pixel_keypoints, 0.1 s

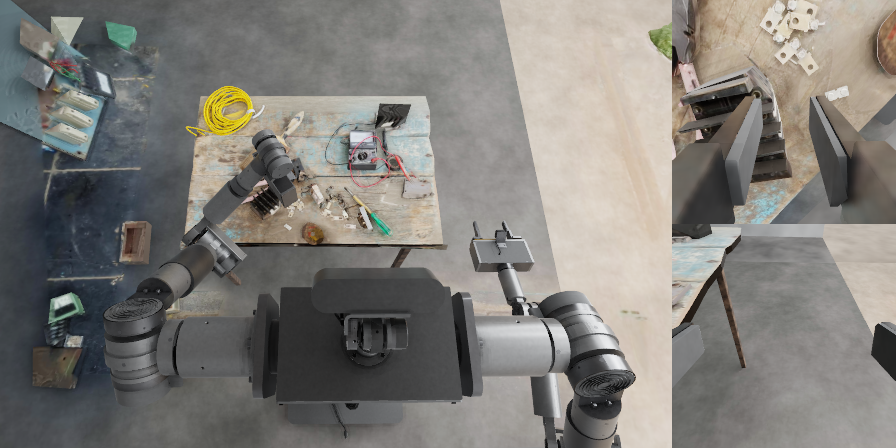R 467 5 1199, 0 -74 67, 100 -1 -1, 80. L -166 -87 1192, 0 35 94, 57 77 -29, 21. Camera 1203, 1 -35 -94

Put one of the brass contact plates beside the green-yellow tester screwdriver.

R664549500636503500669502500 L442438508454472507442457507
